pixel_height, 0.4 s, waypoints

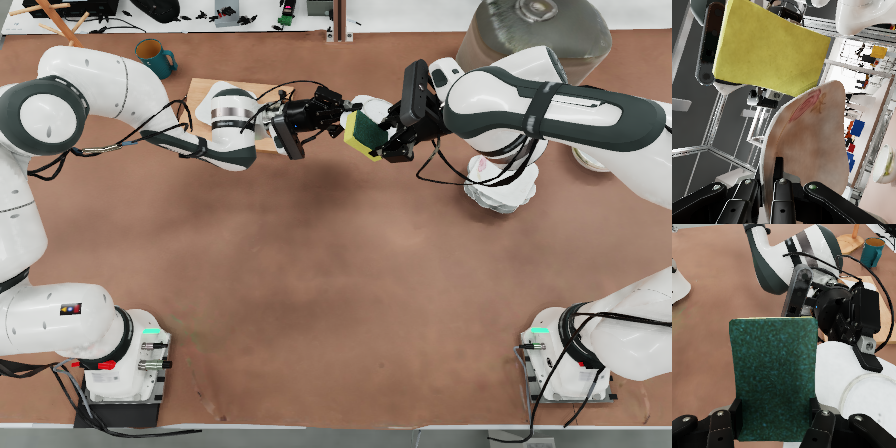R 74 717 460, -70 70 10, 15 1 99, 54. L 40 745 561, 92 -36 -14, 30 90 -33, 10. Camera 1032, -1 93 36, 100 1 0

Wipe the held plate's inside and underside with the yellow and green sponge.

R386115309500501499460 L358109291517494495490
